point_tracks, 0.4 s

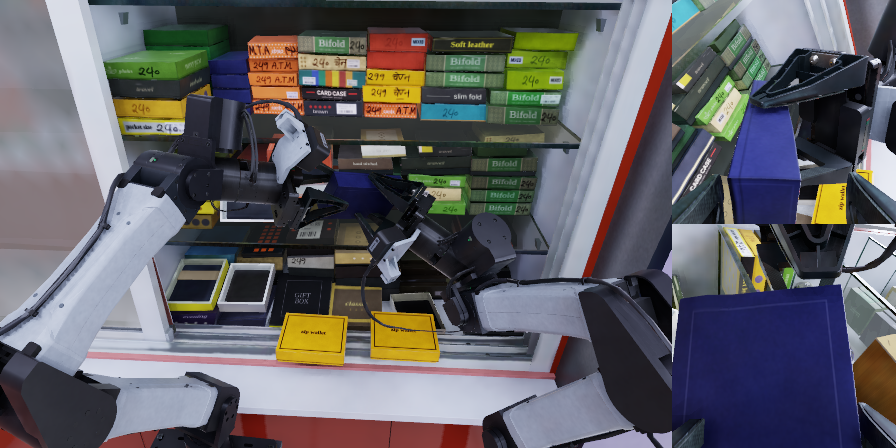R 49 -44 663, -80 -59 12, 37 -64 -67, 68. L -4 -51 620, 89 4 45, 25 78 -58, 59. Camera 664, 0 -87 -49
0: (430.6, 241.7, 0.649)
1: (355.8, 214.5, 0.693)
2: (379.5, 176.0, 0.634)
10: (252.4, 181.9, 0.566)
11: (340.0, 209.7, 0.598)
12: (326.4, 170.1, 0.643)

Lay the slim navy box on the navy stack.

0: (430.6, 241.7, 0.649)
1: (360.8, 206.3, 0.679)
2: (373.7, 185.3, 0.647)
10: (258.8, 178.2, 0.573)
11: (345.0, 204.0, 0.607)
12: (329.4, 165.0, 0.652)
